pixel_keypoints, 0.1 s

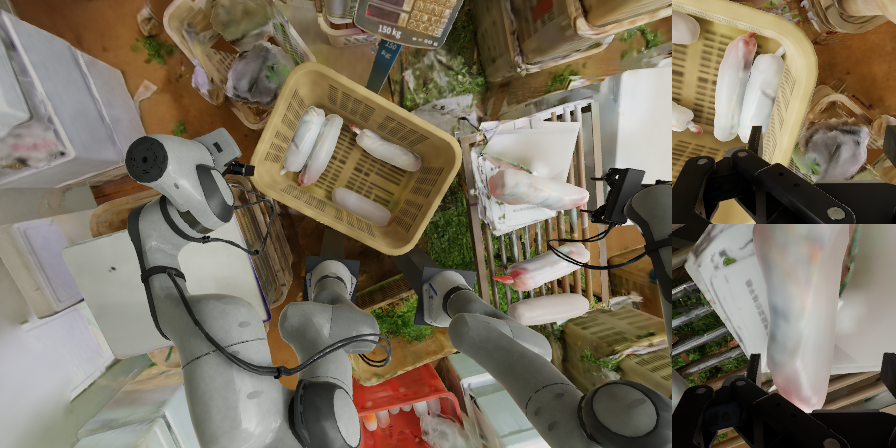R 726 -83 802, -9 -17 98, 20 -97 -15, 87. L -280 -157 747, 0 -18 98, -98 -20 -4, 87. Camera 1051, 0 18 -98

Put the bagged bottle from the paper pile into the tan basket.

R767458580722481569734426568 L377411500376407500417419500
